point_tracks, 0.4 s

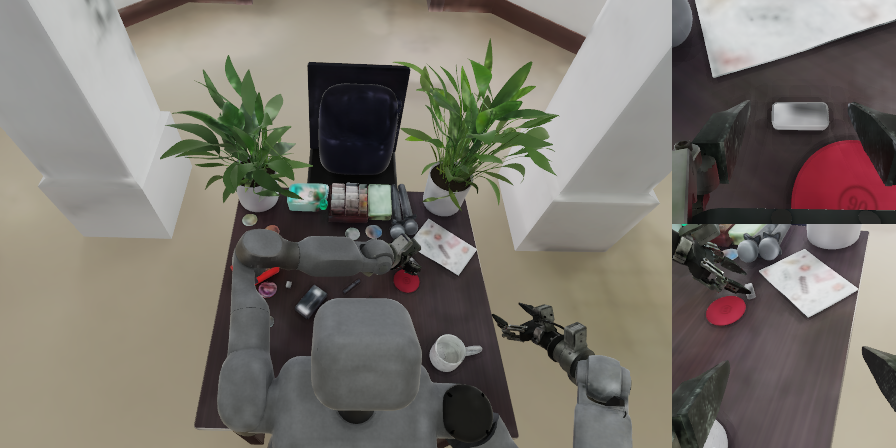R 477 240 1149, -33 -31 89, 92 -31 24, 88. L 269 125 1427, 52 10 85, 55 72 -42, 65. Camera 1286, 2 -56 -83
0: (539.9, 333.4, 1.042)
1: (490.5, 316.8, 1.136)
2: (522.4, 302.9, 1.162)
10: (400.1, 259.2, 1.326)
11: (421.4, 269.4, 1.409)
12: (405.8, 250.8, 1.445)

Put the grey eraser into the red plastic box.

10: (399.3, 261.7, 1.339)
11: (420.5, 271.7, 1.422)
12: (404.9, 253.1, 1.459)
